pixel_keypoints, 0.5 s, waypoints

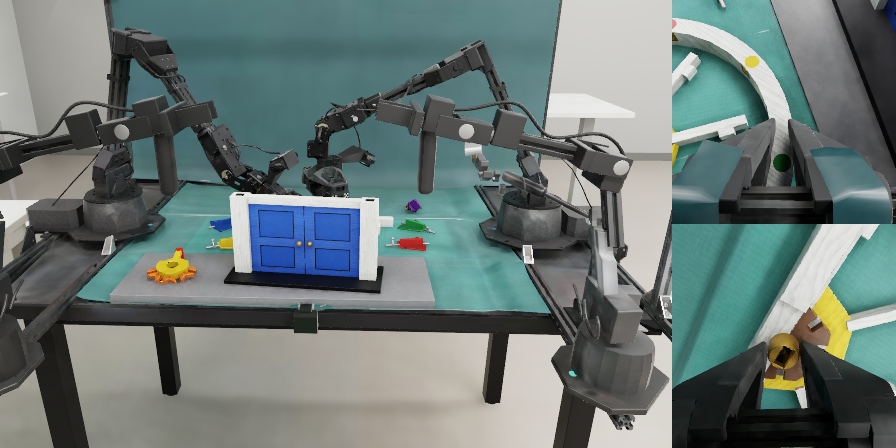R -26 -20 1290, 0 93 38, 48 33 -81, 22. L -57 23 1167, 78 63 -3, -31 35 -88, 8. Camera 477, 0 -93 -36

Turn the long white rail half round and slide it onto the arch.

R488417483487490476490495490 L428467502469525507472520502
